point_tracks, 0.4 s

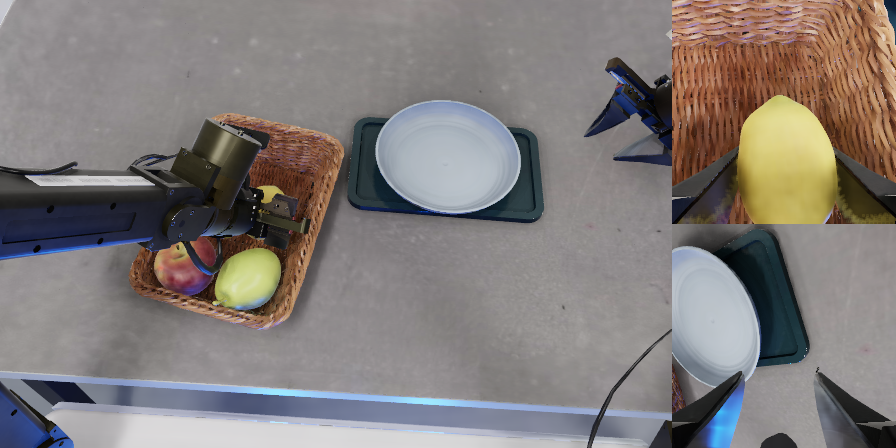R 326 -98 762, -45 30 84, 77 61 19, 43. L -91 -13 812, 27 1 96, 93 24 -27, 52. Camera 720, 0 -54 -84
0: (701.1, 95.4, 0.661)
1: (589.6, 125.6, 0.756)
2: (626.0, 159.0, 0.769)
10: (222.4, 210.7, 0.696)
11: (290.0, 220.5, 0.802)
12: (239.3, 207.1, 0.821)

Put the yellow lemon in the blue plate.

0: (701.4, 95.2, 0.661)
1: (589.5, 125.3, 0.756)
2: (626.3, 158.9, 0.768)
10: (236.0, 169.9, 0.659)
11: (298.3, 183.9, 0.767)
12: (259.0, 174.2, 0.781)
